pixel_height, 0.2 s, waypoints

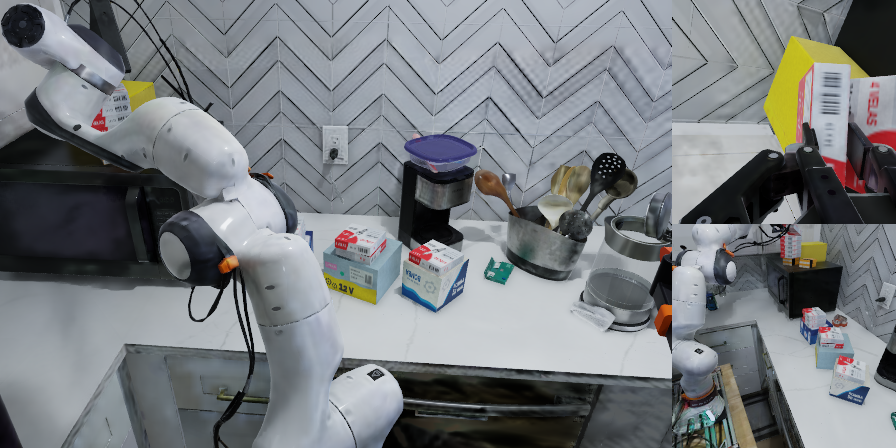R -517 291 1137, -11 42 90, 27 88 -38, 26. Camera 835, 0 51 86, 100 -1 0

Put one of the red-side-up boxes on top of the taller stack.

R100073543500501499540
